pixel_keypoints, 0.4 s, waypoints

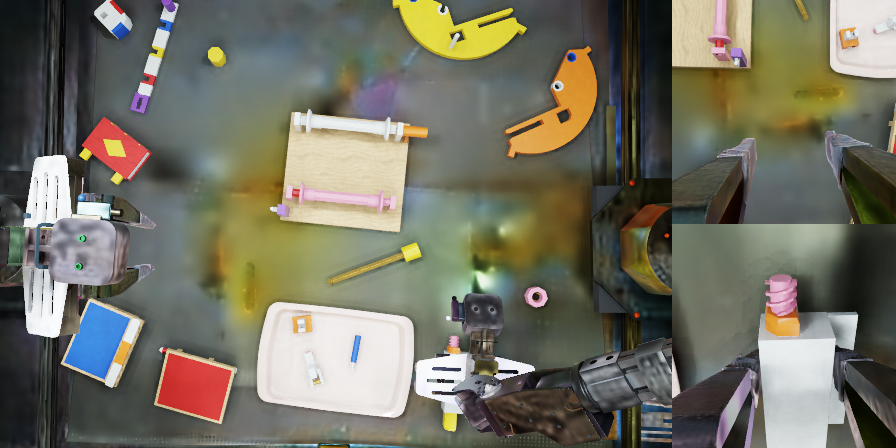R 177 210 816, 1 4 100, 100 5 -1, 35. L -194 22 561, 55 6 83, -4 100 -5, 36. Camera 846, -1 -4 -100

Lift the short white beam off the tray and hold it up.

R648753438612715446627712449 L216543444323609463344505453
